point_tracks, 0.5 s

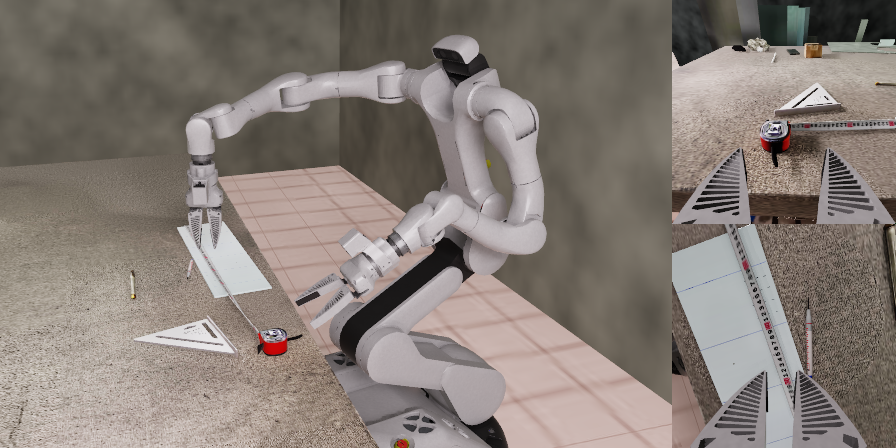R -368 56 2032, -1 94 34, -100 2 -6, 36. L -64 198 1615, -80 60 -9, -34 -32 89, 104. Base. Camera 812, 0 -94 -34
0: (204.5, 203.6, 1.990)
1: (216.9, 243.3, 2.033)
2: (196.9, 243.7, 2.030)
10: (350.1, 279.7, 1.626)
11: (299.9, 300.3, 1.670)
12: (316.5, 323.7, 1.560)
base: (0.000, 0.000, 0.000)

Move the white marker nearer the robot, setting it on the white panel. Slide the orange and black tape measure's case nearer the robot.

0: (204.5, 203.6, 1.991)
1: (216.9, 243.4, 2.033)
2: (197.1, 243.7, 2.030)
10: (350.0, 279.7, 1.626)
11: (299.8, 300.4, 1.670)
12: (316.5, 323.7, 1.560)
base: (0.025, -0.003, 0.015)
